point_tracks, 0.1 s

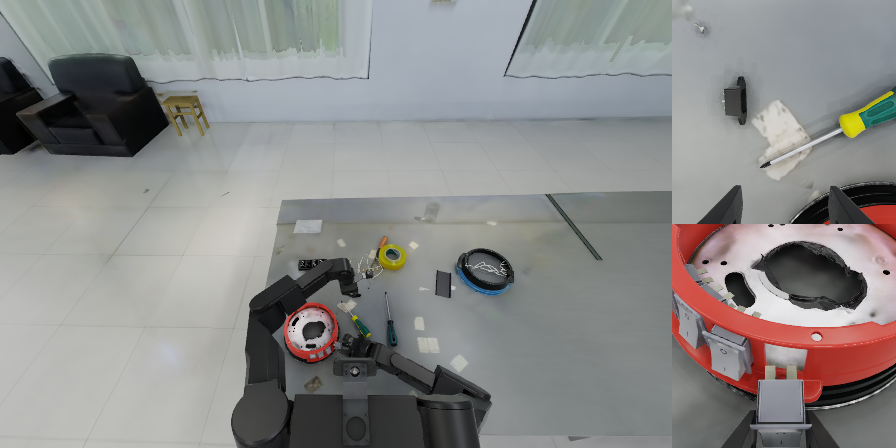R 21 483 1060, -75 13 65, 42 -67 62, 24. L 65 280 1147, 23 66 71, 11 71 -70, 43. Camera 1158, -2 -69 -72
0: (366.8, 353.3, 0.983)
1: (339.2, 353.2, 1.047)
2: (343.7, 342.5, 1.074)
10: (345.6, 275.4, 1.062)
11: (352.5, 297.2, 1.125)
12: (350.3, 284.1, 1.169)

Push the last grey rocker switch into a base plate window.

0: (365.0, 352.5, 0.984)
1: (338.8, 349.5, 1.056)
2: (340.9, 344.7, 1.068)
10: (345.6, 275.4, 1.062)
11: (352.5, 297.4, 1.125)
12: (350.2, 283.9, 1.170)
